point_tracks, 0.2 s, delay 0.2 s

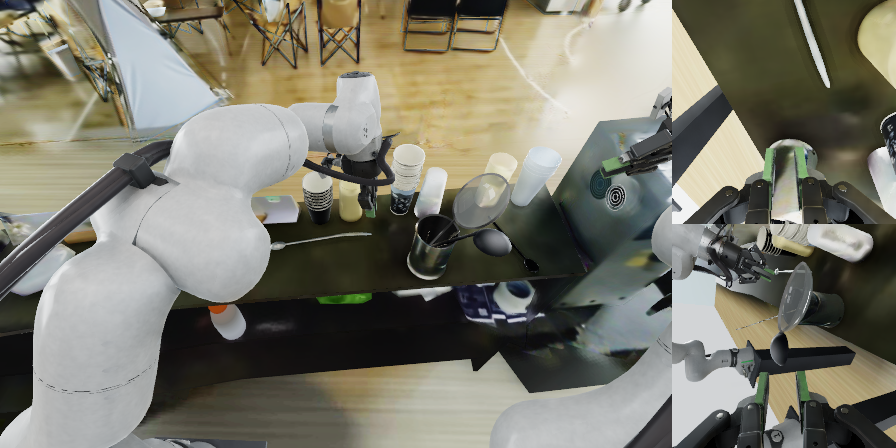R 564 -115 715, -87 31 39, 48 30 82, 28. L 92 -38 910, 16 76 63, 26 -64 72, 21. Camera 868, -2 -61 -79
0: (683.2, 144.7, 0.669)
1: (612.1, 162.9, 0.695)
2: (608.1, 173.2, 0.735)
10: (366.7, 170.1, 0.835)
11: (372.7, 204.9, 0.925)
12: (369.8, 214.5, 0.896)

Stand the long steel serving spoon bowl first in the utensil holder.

0: (683.2, 144.7, 0.668)
1: (612.1, 162.8, 0.695)
2: (608.1, 173.1, 0.735)
10: (355.3, 180.5, 0.853)
11: (351.5, 211.3, 0.951)
12: (351.0, 221.4, 0.922)
